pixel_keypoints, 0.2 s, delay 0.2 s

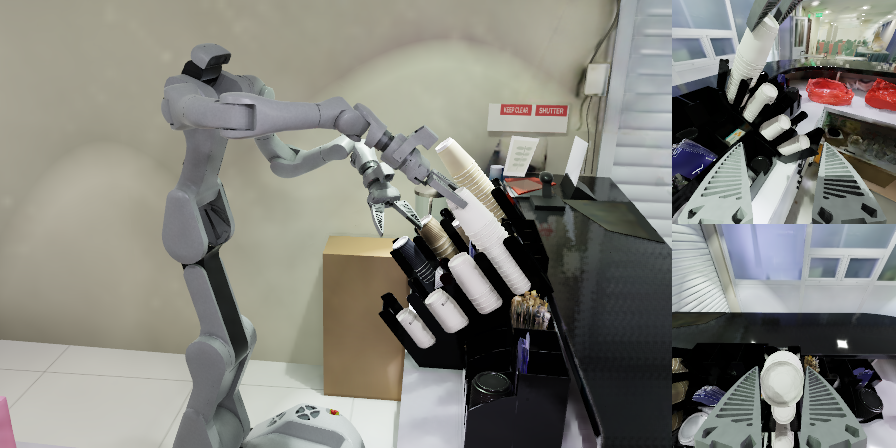R 328 -67 1735, 80 59 10, -14 34 -93, 70. L 195 17 1987, 32 74 -59, -93 14 -34, 119. Base. Camera 1018, 0 -94 -34

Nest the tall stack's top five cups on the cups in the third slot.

R588421500624455497625469501 L550465500543513499586504501 B500500500
